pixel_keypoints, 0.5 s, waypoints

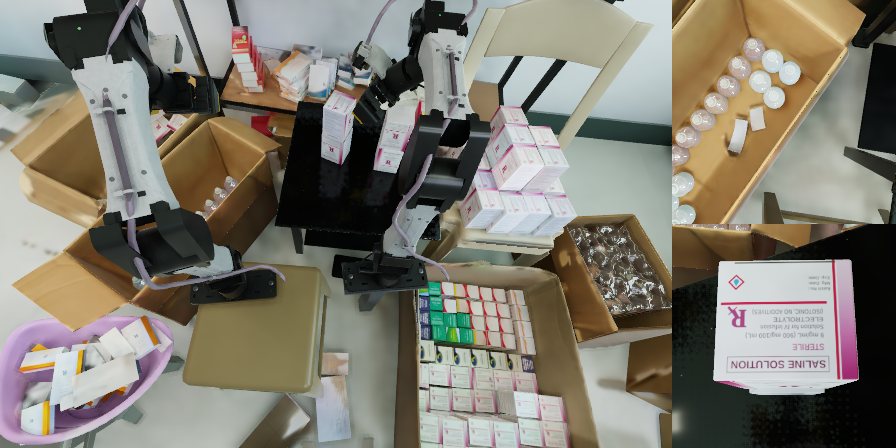R 68 -287 735, -60 9 79, 42 -80 41, 94. L -293 -224 611, -6 -7 100, 100 -7 6, 94. Camera 790, 4 -41 -91

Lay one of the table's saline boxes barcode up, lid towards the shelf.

R540301592496354579515309576
